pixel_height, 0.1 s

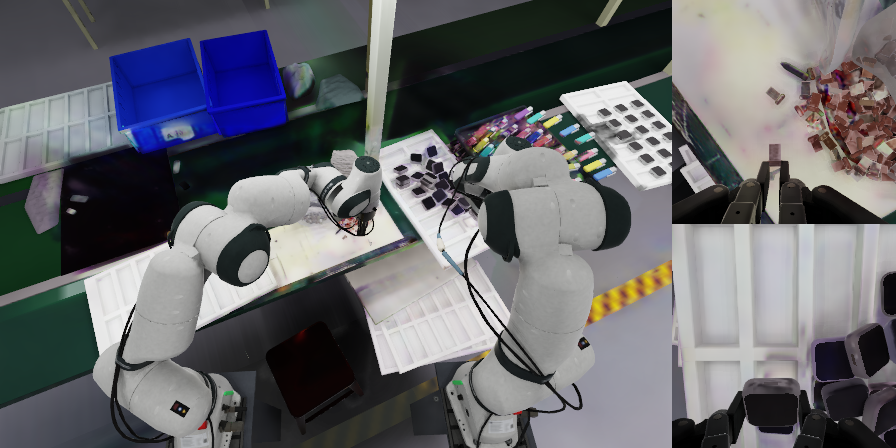R 473 1055 674, 1 100 2, -43 -2 90, 47. L 71 1080 622, 0 100 0, 18 0 98, 13. Camera 1147, -2 86 51, 100 2 0

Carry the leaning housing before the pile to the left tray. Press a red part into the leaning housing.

R477212094500500500460 L362230071500500500487
